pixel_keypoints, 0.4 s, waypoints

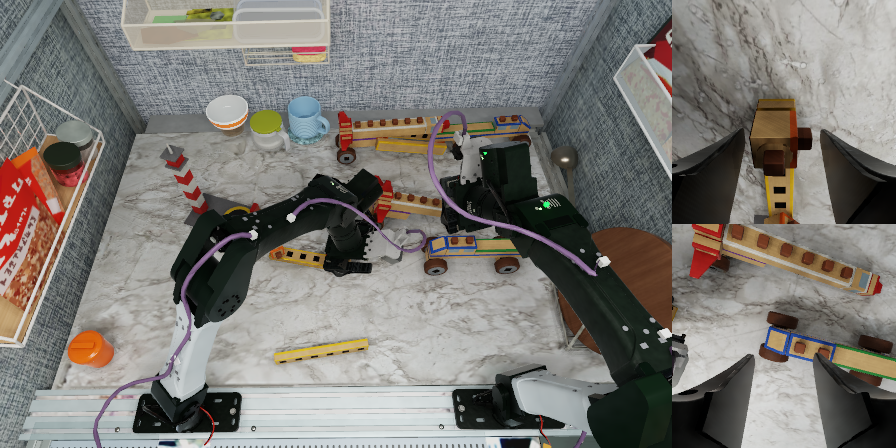R 233 -20 788, -18 -19 96, 96 -23 13, 49. L 18 84 919, 28 56 78, -21 83 -52, 61. Camera 859, -2 -54 -84

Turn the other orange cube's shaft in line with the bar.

R653503500602492500637479501 L492513500506568512509544489
